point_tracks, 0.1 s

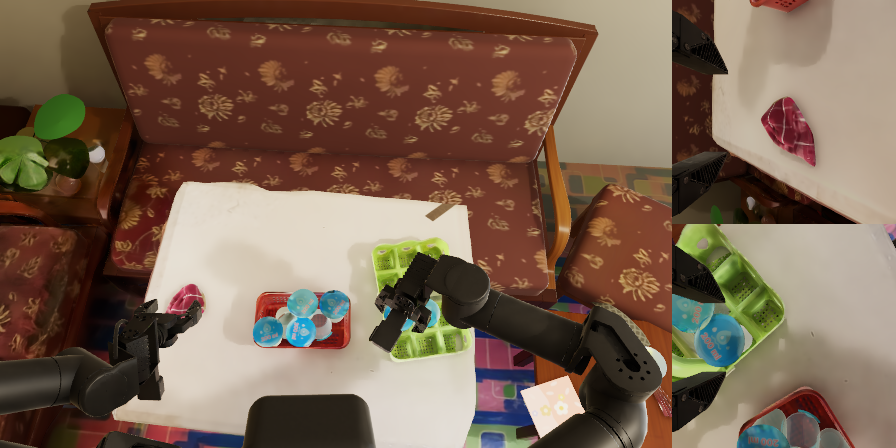R 139 209 1122, 0 45 89, -84 -49 24, 75. L -358 181 1115, 1 -23 97, -100 -2 0, 85. Camera 1220, 0 -45 -90
0: (404.0, 300.0, 1.014)
1: (415.7, 327.7, 1.110)
2: (379.3, 305.5, 1.133)
10: (157.7, 327.6, 0.999)
11: (153.5, 303.7, 1.115)
12: (199.9, 304.8, 1.115)

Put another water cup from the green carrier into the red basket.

0: (405.1, 299.6, 1.015)
1: (416.7, 327.0, 1.111)
2: (380.3, 304.9, 1.134)
10: (157.8, 327.6, 0.999)
11: (153.4, 303.7, 1.115)
12: (200.2, 304.8, 1.115)
